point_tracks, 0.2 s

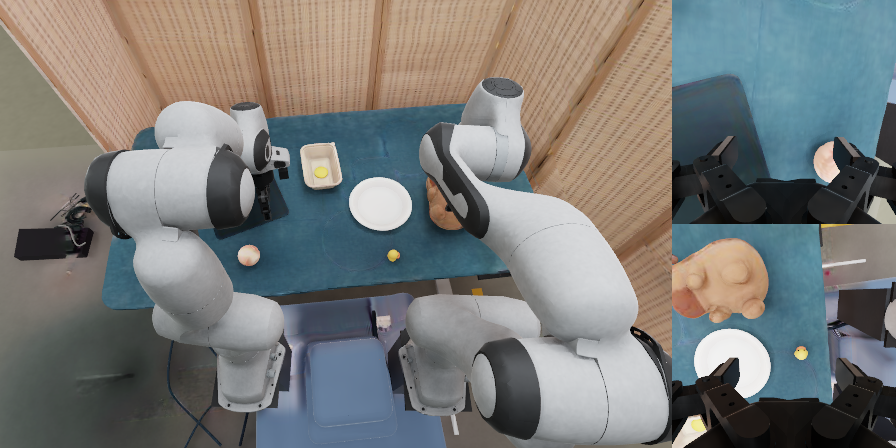R 277 -77 933, -2 48 88, -4 87 -48, 85. L -207 -49 1138, 3 72 70, 17 68 -71, 85. Camera 1086, 1 -48 -88
0: (463.5, 162.5, 0.828)
1: (445.8, 175.7, 0.959)
2: (450.2, 211.1, 0.908)
10: (260.4, 175.6, 1.054)
11: (268.1, 219.5, 1.100)
12: (266.5, 196.8, 1.175)

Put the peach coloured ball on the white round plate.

10: (246.9, 189.7, 1.026)
11: (254.8, 234.7, 1.068)
12: (254.9, 211.1, 1.146)
